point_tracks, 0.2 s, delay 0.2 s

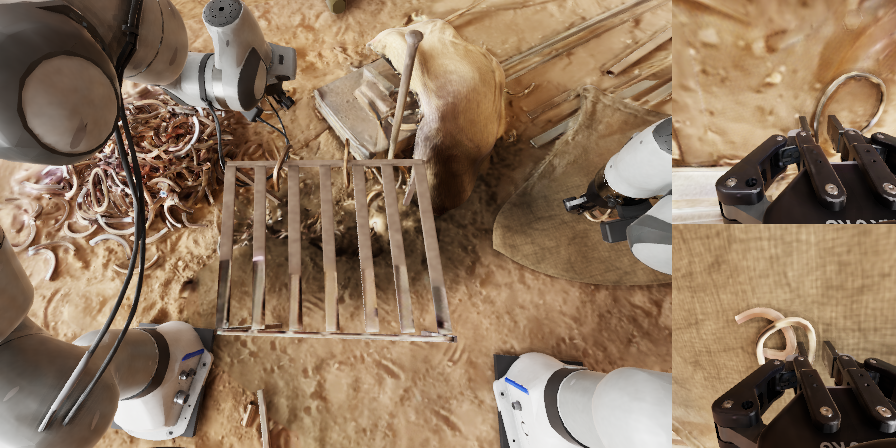R 574 -37 693, 35 22 91, -92 24 30, 22. L -149 -337 846, 12 6 99, -70 -70 13, 24. Camera 702, -4 -32 -95
0: (611.4, 190.7, 0.584)
1: (597.5, 205.3, 0.687)
2: (576.0, 210.0, 0.700)
10: (268.0, 80.6, 0.727)
11: (277.3, 98.3, 0.849)
12: (288.1, 108.6, 0.843)

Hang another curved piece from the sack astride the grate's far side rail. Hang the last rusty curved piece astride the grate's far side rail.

0: (610.8, 190.9, 0.587)
1: (596.8, 205.5, 0.690)
2: (575.6, 210.1, 0.702)
10: (268.1, 80.4, 0.728)
11: (277.5, 98.2, 0.850)
12: (288.2, 108.5, 0.844)
